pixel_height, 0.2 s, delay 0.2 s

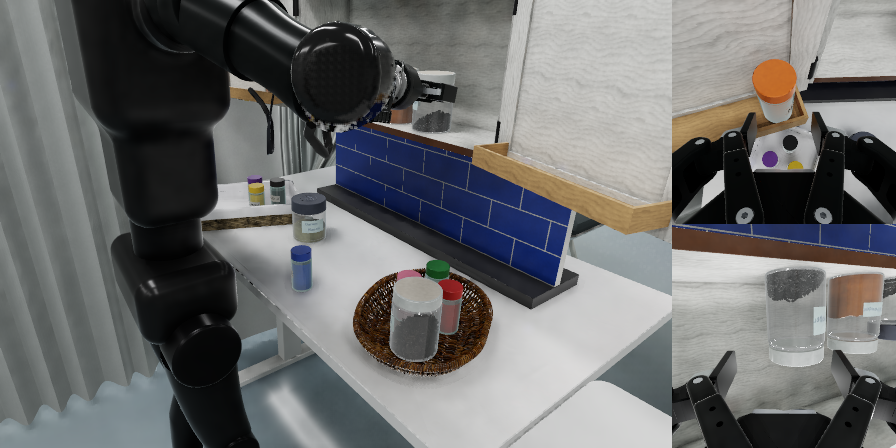R 166 128 886, 52 20 83, -84 -3 54, 86. L -206 120 1264, 59 71 38, 54 0 -84, 55. Camera 519, 0 41 91, 100 0 0

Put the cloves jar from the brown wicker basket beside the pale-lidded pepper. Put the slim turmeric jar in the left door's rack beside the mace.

R415152304515524497501 L254108304491510516509
